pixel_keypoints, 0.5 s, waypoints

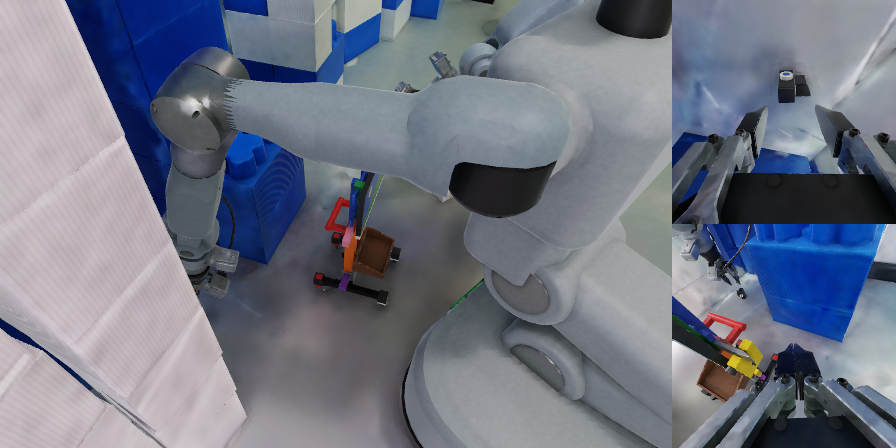R 107 -218 1088, -79 53 31, -16 -66 73, 2. L -348 201 1029, -26 64 73, -4 75 -67, 48. Camera 1000, 0 -67 -75

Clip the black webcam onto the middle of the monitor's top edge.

R581331500542378497540369503 L358597535354655530361616533
